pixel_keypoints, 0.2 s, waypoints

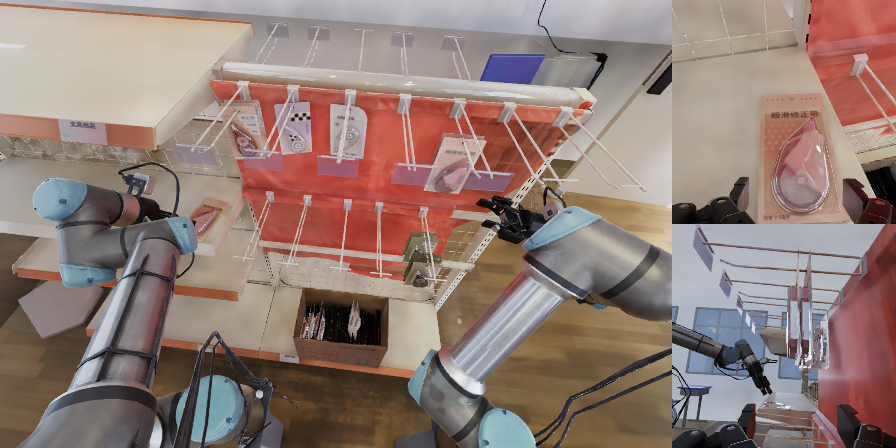R 397 -31 774, -96 -23 -13, 11 -79 60, 68. L -432 -10 800, 18 12 98, 94 28 -20, 78. Camera 1478, 3 -64 -77

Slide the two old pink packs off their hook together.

R688470445651470446645437443 L311485500360502501333489499
